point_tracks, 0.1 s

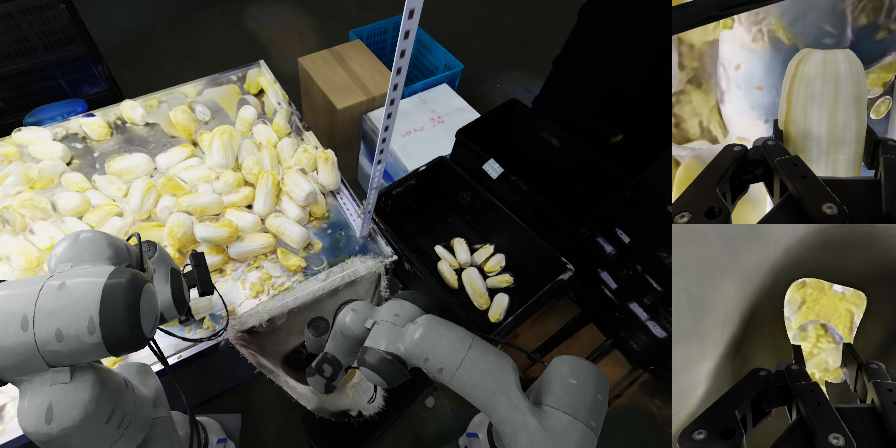R -60 490 1467, -3 56 83, -90 -38 22, 33. L -413 246 1139, 0 55 84, 39 77 -50, 57. Camera 1121, 0 -55 -84
0: (319.2, 349.3, 1.367)
1: (325.9, 362.6, 1.461)
2: (312.8, 356.0, 1.473)
10: (175.3, 294.0, 1.039)
11: (192.4, 323.4, 1.120)
12: (186.7, 299.4, 1.159)

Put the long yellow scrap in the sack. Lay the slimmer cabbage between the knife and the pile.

0: (319.3, 348.9, 1.365)
1: (329.9, 364.7, 1.454)
2: (308.8, 353.7, 1.473)
10: (174.6, 293.4, 1.036)
11: (192.3, 325.2, 1.113)
12: (185.5, 296.9, 1.159)
